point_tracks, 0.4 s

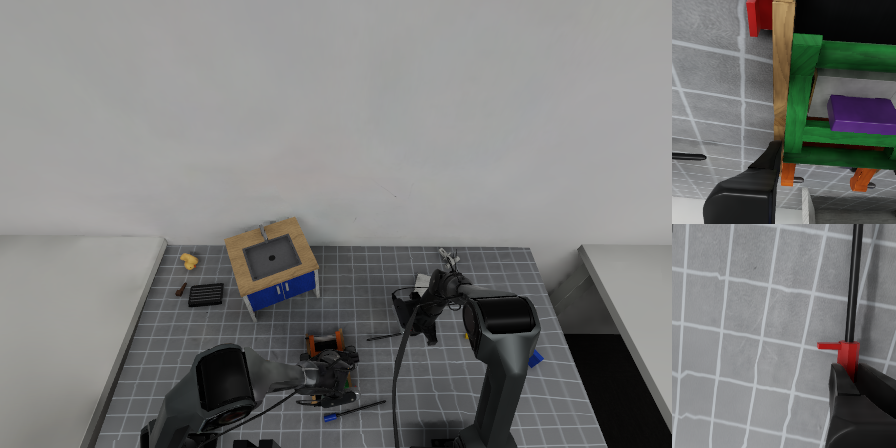R 209 290 958, -18 70 69, -17 -72 68, 12. L -21 344 911, -8 17 98, -99 13 -10, 84. Camera 965, 0 -63 -78
0: (428.8, 307.0, 0.875)
1: (414.7, 336.1, 0.947)
2: (410.9, 325.2, 0.969)
10: (330.8, 368.0, 0.793)
11: (307.8, 360.5, 0.905)
12: (347.6, 353.8, 0.916)

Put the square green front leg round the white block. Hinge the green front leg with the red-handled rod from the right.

0: (424.3, 324.5, 0.853)
1: (410.2, 354.9, 0.919)
2: (407.7, 347.9, 0.934)
10: (331.5, 367.1, 0.794)
11: (315.8, 357.8, 0.908)
12: (339.8, 353.9, 0.915)
